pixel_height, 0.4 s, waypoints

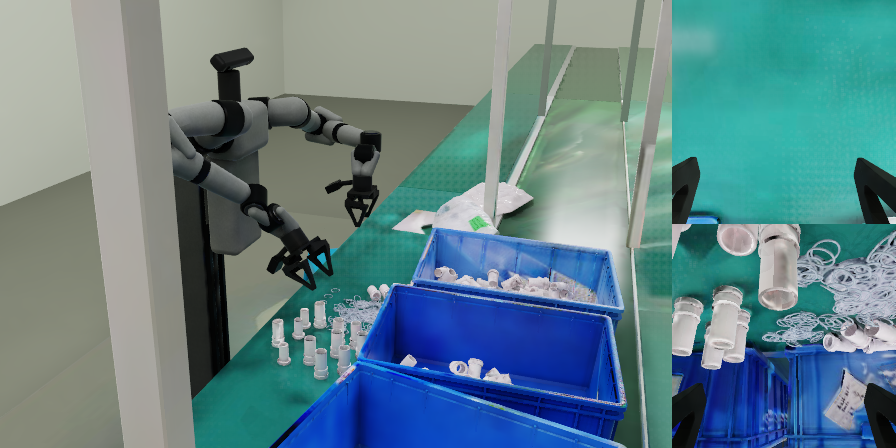R -37 720 1588, 56 78 -27, 43 0 90, 89. L 77 708 1989, 1 100 -1, 32 1 95, 89. Camera 848, 0 34 94, 100 0 0

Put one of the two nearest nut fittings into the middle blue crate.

R311276128501495499500
